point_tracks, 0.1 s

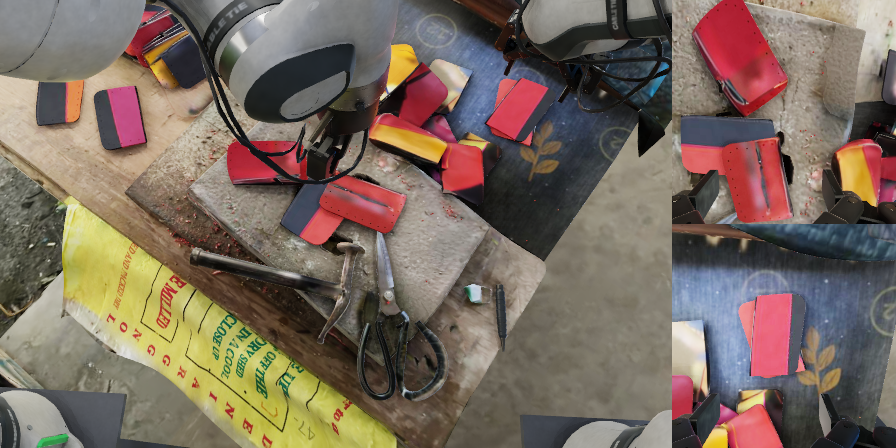R 291 -204 900, -2 37 93, 85 50 -18, 83. L 11 -99 846, -1 35 94, 50 -81 31, 87. Camera 876, 4 -37 -93
0: (564.9, 29.4, 0.788)
1: (503.1, 68.2, 0.909)
2: (567.2, 100.6, 0.890)
10: (346.6, 105.9, 0.733)
11: (363.0, 122.6, 0.862)
12: (324.2, 182.7, 0.829)

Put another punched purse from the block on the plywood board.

0: (564.9, 29.4, 0.788)
1: (503.0, 68.2, 0.909)
2: (567.3, 100.7, 0.890)
10: (367.8, 107.5, 0.744)
11: (377.3, 124.4, 0.874)
12: (343.7, 185.1, 0.837)
